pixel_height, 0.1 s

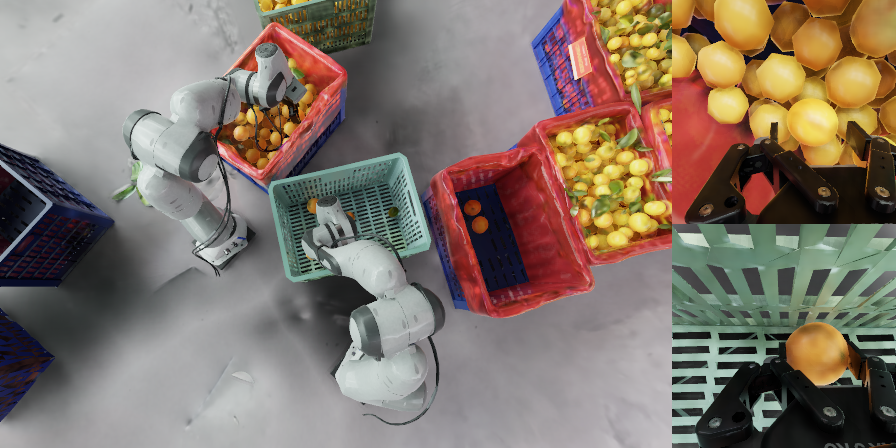R 8 1321 95, 12 85 -51, -97 -1 -25, 61. L -157 1196 667, 15 99 -6, -12 8 99, 71. Camera 1350, 0 98 18, 100 0 0

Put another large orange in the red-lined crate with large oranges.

R339256059500500500461 L296111175500500500501
